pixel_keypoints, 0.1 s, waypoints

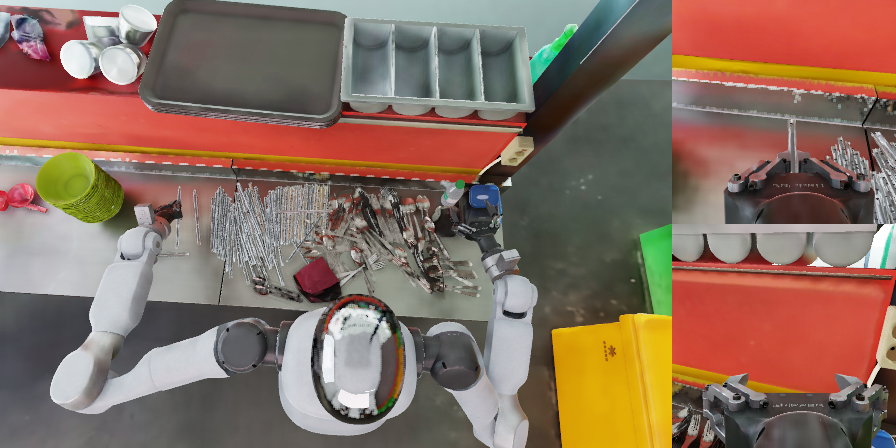R 388 -63 1108, -22 -83 52, 97 -22 5, 102. L -531 -78 1266, -3 -47 88, 100 -6 0, 8. Camera 1315, 1 -30 -95

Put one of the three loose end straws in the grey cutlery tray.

L339484463356455461350456462
